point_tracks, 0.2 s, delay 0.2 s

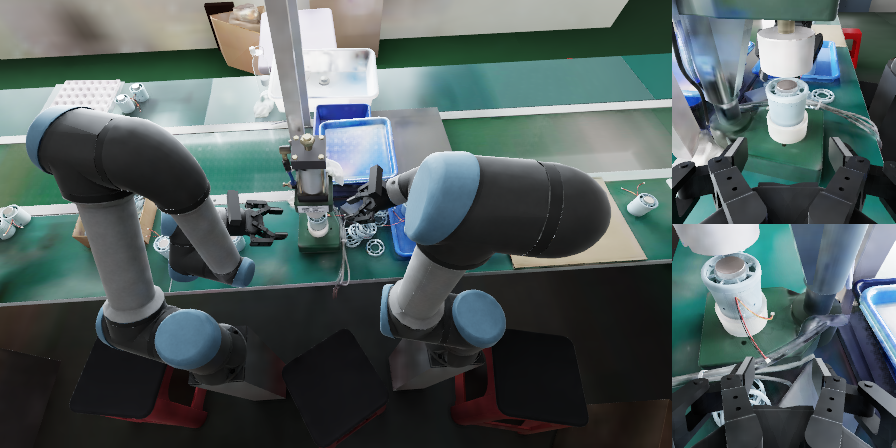R 46 -44 1021, -72 27 64, 12 -86 50, 52. L -155 -2 961, 89 2 46, 24 84 -49, 72. Camera 945, -2 -50 -86
0: (383.3, 196.4, 0.944)
1: (350.0, 219.4, 1.003)
2: (352.3, 199.5, 1.039)
10: (238.3, 222.2, 0.905)
11: (283.9, 237.2, 0.938)
12: (278.8, 210.0, 0.984)

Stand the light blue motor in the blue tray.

0: (377.2, 214.9, 0.933)
1: (336.4, 234.2, 0.965)
2: (341.0, 206.7, 1.011)
10: (238.3, 222.1, 0.905)
11: (283.9, 237.1, 0.938)
12: (278.8, 210.0, 0.984)
